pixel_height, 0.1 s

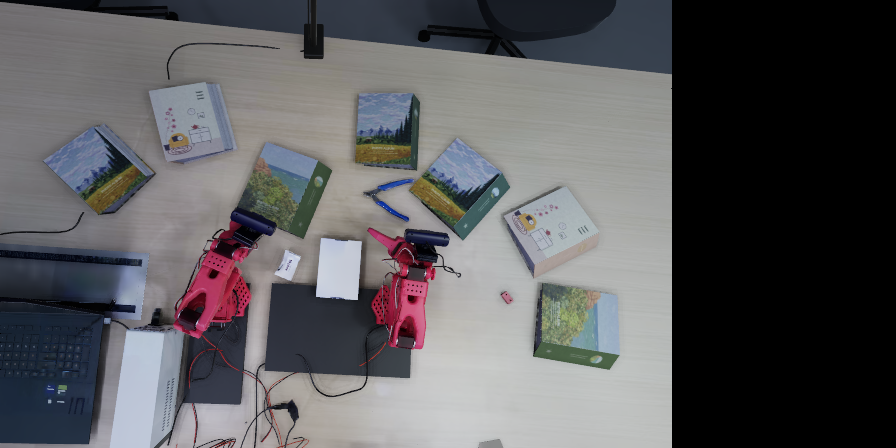R 199 907 119, 7 88 47, 87 18 -46, 115. L -133 892 170, 20 81 55, -10 57 -81, 5. Camera 945, 5 98 17, 100 -5 0

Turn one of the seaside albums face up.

L257224039498512507499
